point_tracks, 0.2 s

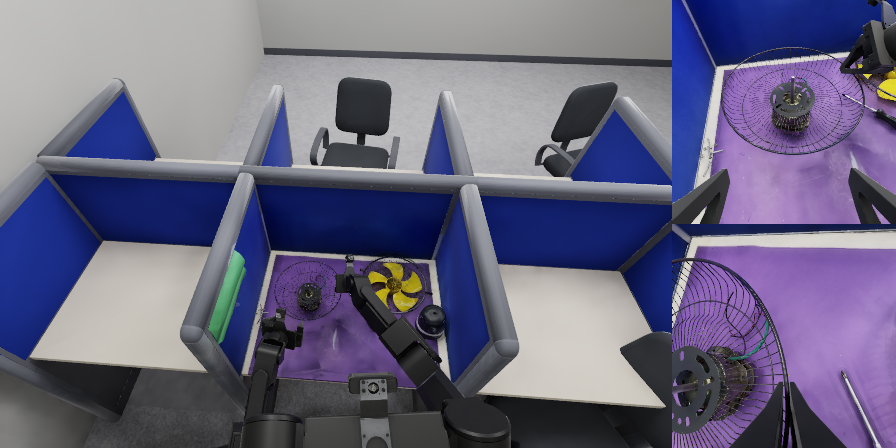R 17 229 1363, -36 14 92, 93 7 36, 4. L -157 323 1163, 20 -31 93, 97 17 -15, 86. Camera 1304, 0 -65 -76
0: (352.9, 283.7, 1.253)
1: (337.4, 283.0, 1.359)
2: (343.2, 283.1, 1.368)
10: (275.6, 344.2, 1.051)
11: (303.9, 324.9, 1.155)
12: (273.4, 318.2, 1.171)

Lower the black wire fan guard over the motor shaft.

0: (353.4, 285.6, 1.263)
1: (338.4, 284.9, 1.370)
2: (343.2, 285.0, 1.377)
10: (275.6, 344.2, 1.051)
11: (303.9, 324.9, 1.155)
12: (273.4, 318.3, 1.171)
